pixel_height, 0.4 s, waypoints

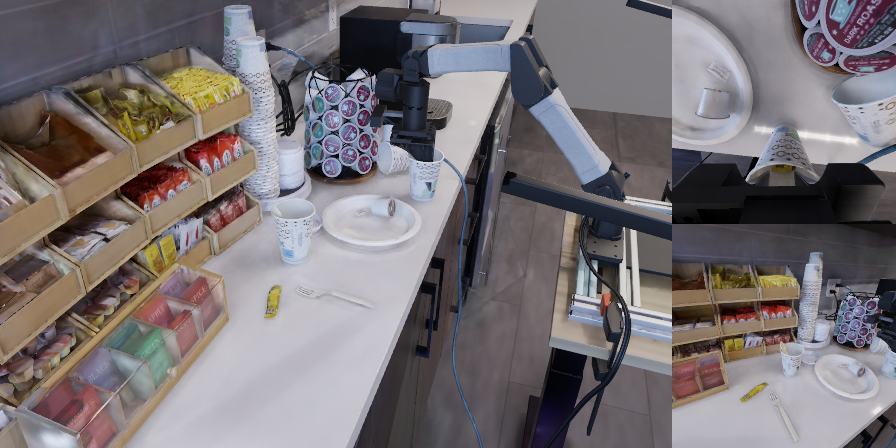R 225 587 1297, -1 100 -1, 22 1 98, 37. Camera 681, 0 50 86, 100 0 0

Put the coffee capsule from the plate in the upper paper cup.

R426130188512503523502
